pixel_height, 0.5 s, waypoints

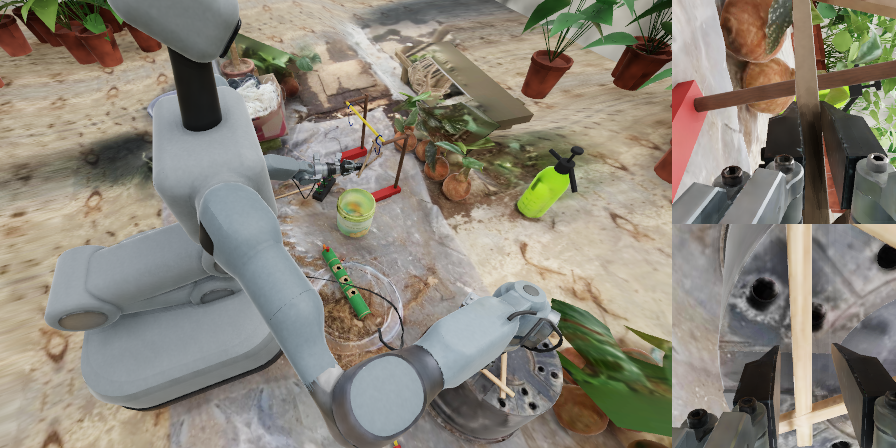R 377 828 168, 13 98 -12, 70 0 71, 28. L 138 967 1061, 97 8 21, 12 -98 -18, 12. Camera 1149, 0 80 60, 100 0 0

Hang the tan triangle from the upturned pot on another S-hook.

R479365302500500501472 L368172162500500500488
